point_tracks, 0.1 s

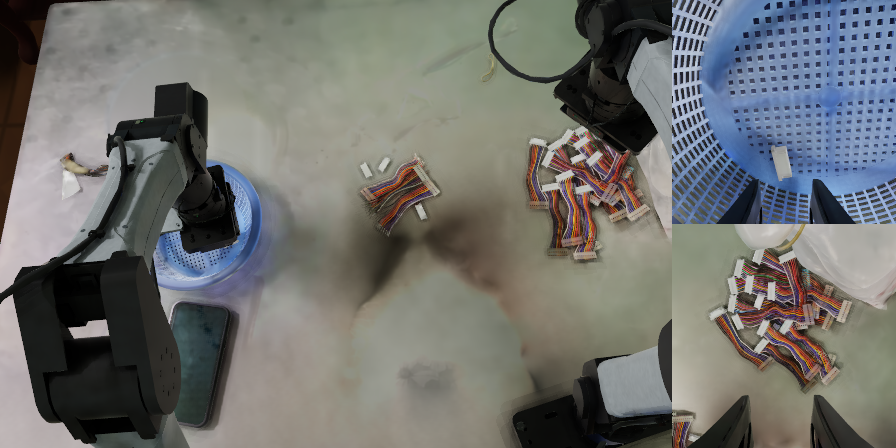R 293 -106 727, 28 19 94, 69 65 -33, 31. L -152 11 899, 11 37 92, -23 -89 39, 26. Camera 864, -11 -35 -93
0: (620.8, 83.9, 0.614)
1: (588.7, 112.4, 0.736)
2: (627.4, 140.5, 0.719)
10: (194.6, 195.7, 0.789)
11: (219.2, 217.4, 0.908)
12: (225.0, 247.9, 0.890)

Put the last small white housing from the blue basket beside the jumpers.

0: (620.8, 83.7, 0.614)
1: (588.3, 111.9, 0.736)
2: (627.6, 140.5, 0.719)
10: (192.7, 201.7, 0.791)
11: (217.6, 221.8, 0.910)
12: (223.0, 253.3, 0.892)
